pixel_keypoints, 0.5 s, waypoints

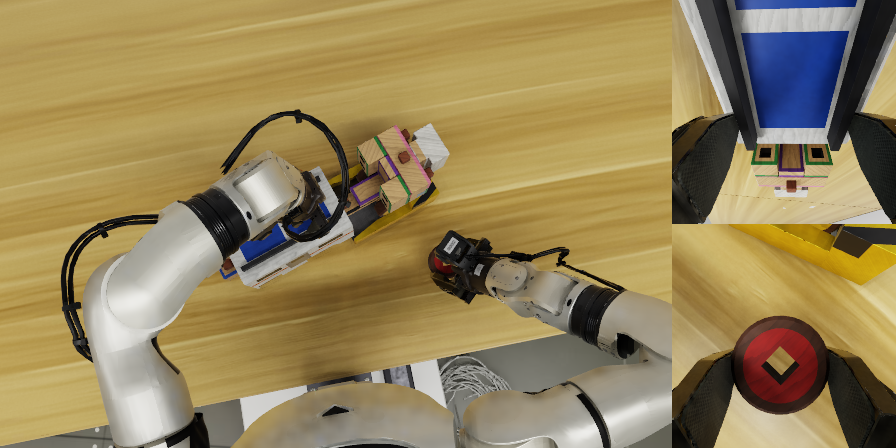R 163 55 835, -38 -13 92, 59 -80 13, 51. L -32 -25 742, 21 8 97, -48 -86 17, 64. Camera 894, 0 -20 -98

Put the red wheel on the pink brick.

R651434329586460354592426349 L449454500468451495483493505
